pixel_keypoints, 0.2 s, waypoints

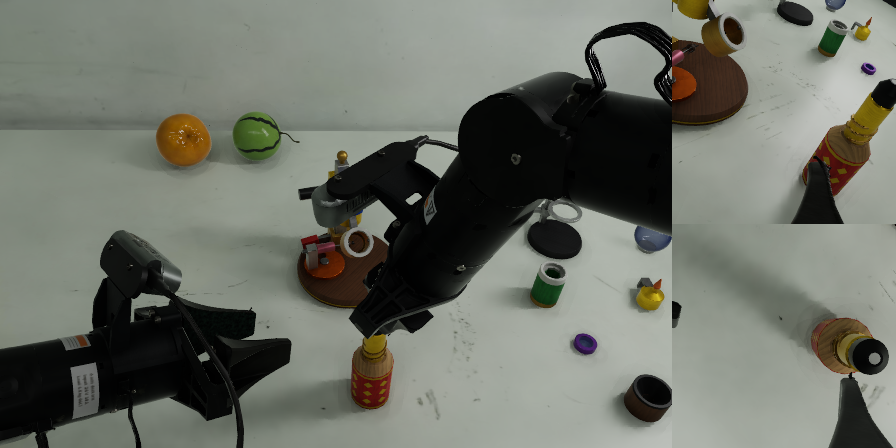R 49 70 479, -25 54 80, 70 -47 54, 26. L -65 95 476, 79 -6 61, 60 28 -75, 52. Camera 527, 1 -74 -67

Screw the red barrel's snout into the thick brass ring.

R620506488543638496575597490 L277715501443696505404645498
